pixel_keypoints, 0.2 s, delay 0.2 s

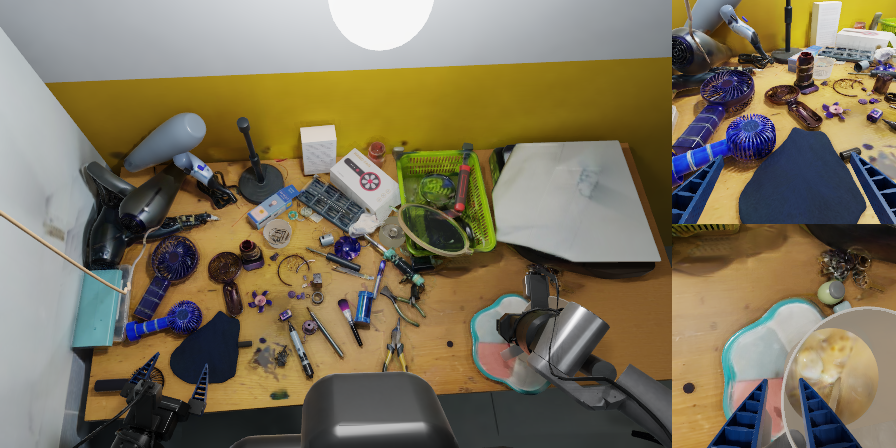R 387 214 997, 13 8 99, 99 0 -13, 25. L -319 289 973, 21 -72 66, 97 21 -9, 101. Camera 1111, 1 -43 -90

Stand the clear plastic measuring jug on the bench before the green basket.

R700666505678652503688653506
